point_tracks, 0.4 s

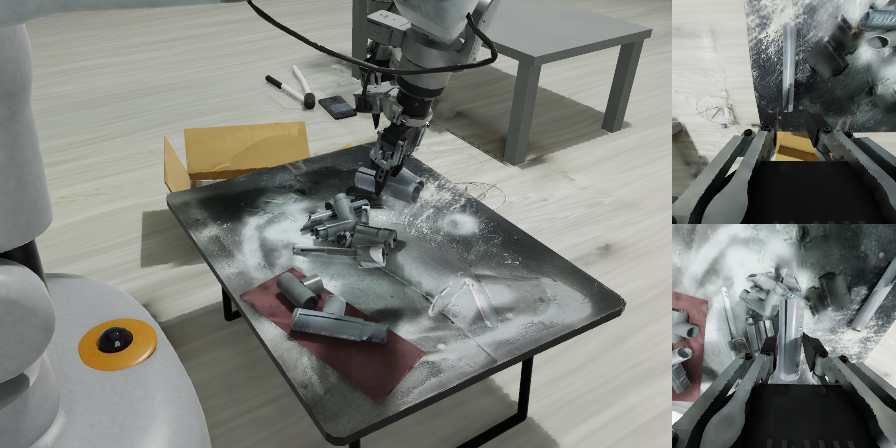R 72 -59 984, -22 73 65, 55 -46 70, 30. L 86 -182 1159, 0 84 55, -87 27 -41, 32. Camera 823, 0 -84 -54
0: (406.5, 118.4, 0.907)
1: (375.4, 191.8, 0.967)
2: (392.0, 178.1, 1.002)
10: (387.2, 55.8, 1.093)
11: (372.1, 124.9, 1.148)
12: (396.7, 118.8, 1.169)

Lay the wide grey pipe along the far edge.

0: (414.6, 120.4, 0.903)
1: (385.9, 191.3, 0.970)
2: (397.2, 182.2, 0.993)
10: (385.4, 58.3, 1.085)
11: (373.3, 127.0, 1.143)
12: (392.1, 122.1, 1.160)
